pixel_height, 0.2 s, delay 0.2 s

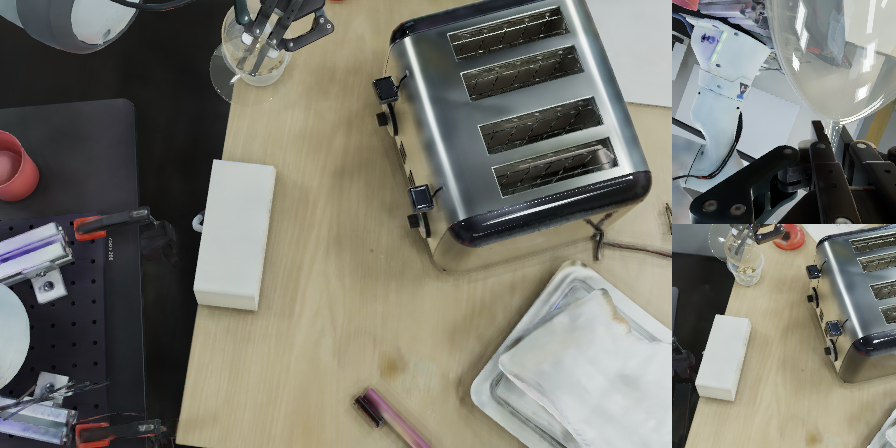R -96 948 426, -47 27 -84, 86 36 -37, 10. Camera 1153, 0 97 24, 100 0 0

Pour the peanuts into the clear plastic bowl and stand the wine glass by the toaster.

R250059205500498500490
